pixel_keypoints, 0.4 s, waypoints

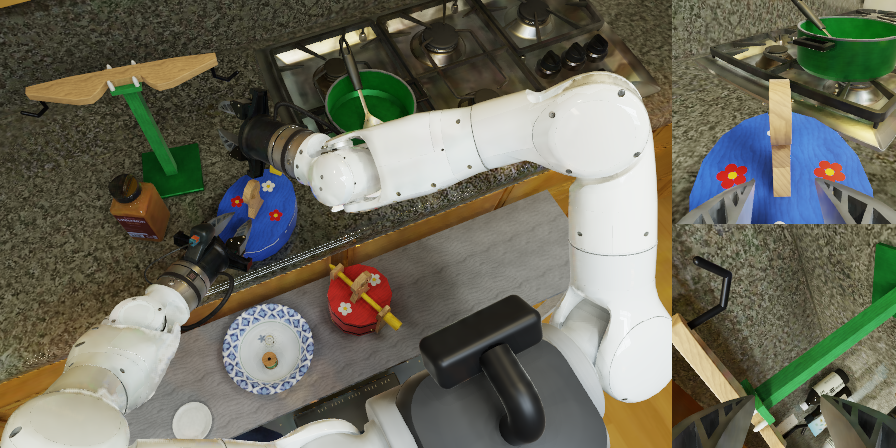R -196 -180 883, -74 -38 55, -11 88 46, 35. L -184 -11 980, 34 -59 73, 93 33 -17, 34. Camera 977, 0 -46 -89

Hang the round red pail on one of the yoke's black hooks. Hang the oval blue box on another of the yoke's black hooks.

R456372499418343535408390502 L372551500417498500394486499
